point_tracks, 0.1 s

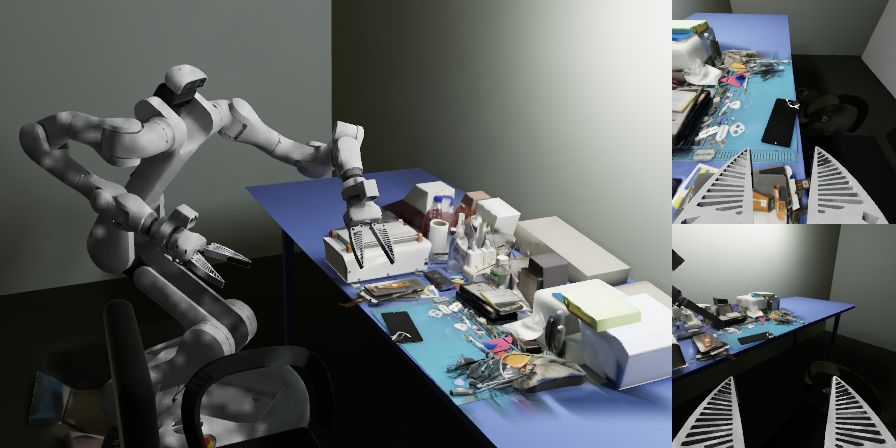R -255 122 1728, 86 47 -20, -37 31 -87, 119. L 108 98 1826, 25 89 -38, -93 10 -36, 79. Camera 841, 0 -94 -34
0: (194.9, 250.1, 1.753)
1: (247.7, 262.7, 1.789)
2: (219.6, 283.6, 1.667)
10: (364.9, 220.5, 1.871)
11: (359.6, 263.3, 1.808)
12: (393.5, 258.7, 1.844)

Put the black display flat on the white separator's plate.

0: (194.9, 250.1, 1.753)
1: (247.6, 262.7, 1.789)
2: (219.6, 283.6, 1.668)
10: (370.9, 226.2, 1.845)
11: (364.3, 270.2, 1.786)
12: (399.5, 265.5, 1.819)
